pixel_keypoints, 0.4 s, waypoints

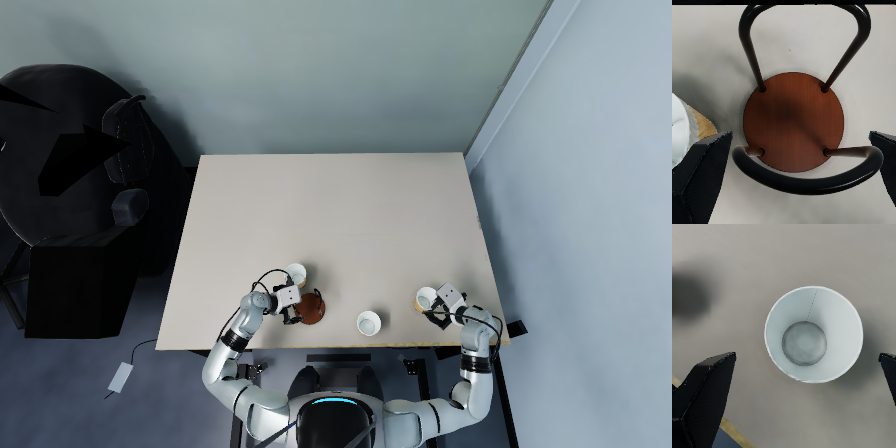R 298 238 928, -39 -5 92, 77 -57 29, 82. L -114 248 953, 63 22 74, 24 86 -46, 82. Camera 1053, -1 -46 -89

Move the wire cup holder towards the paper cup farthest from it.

R633640496591639497614606498 L433618502467645502461596502
